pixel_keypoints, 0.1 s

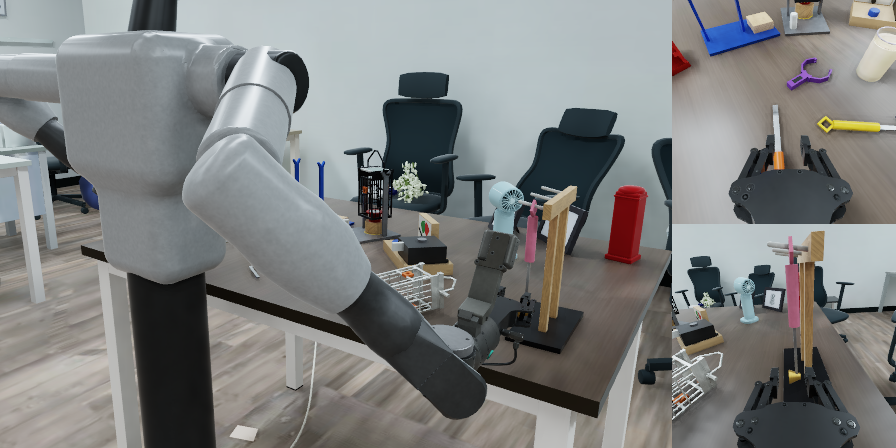R 267 109 867, 56 -21 80, 83 19 -53, 31. L -287 2 1381, 78 38 49, 42 26 -87, 31. Camera 417, 0 -97 -26

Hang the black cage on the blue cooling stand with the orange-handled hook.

R648648501658600502694614499 L329476496378509496372500500
